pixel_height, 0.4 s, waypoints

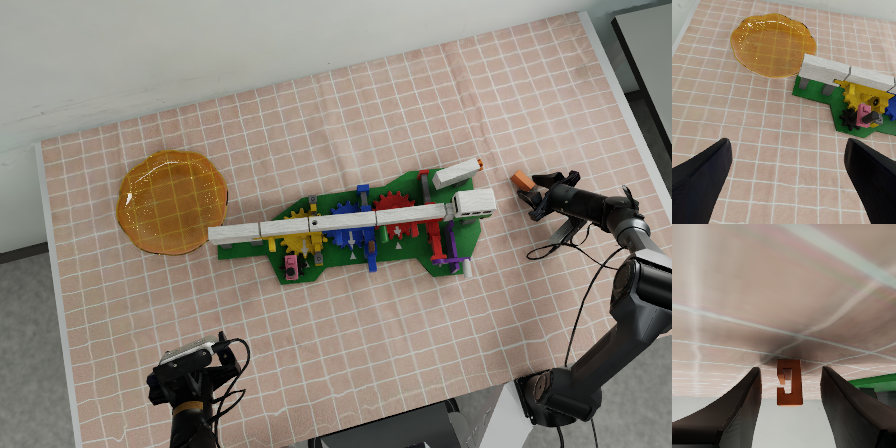R 442 1160 394, -48 72 50, -73 -1 -69, 45. L -233 929 27, -16 71 69, 94 -11 33, 89. Camera 1180, 0 97 26, 100 0 0

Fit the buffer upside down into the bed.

R530186022501500500455 L197351251500500500501
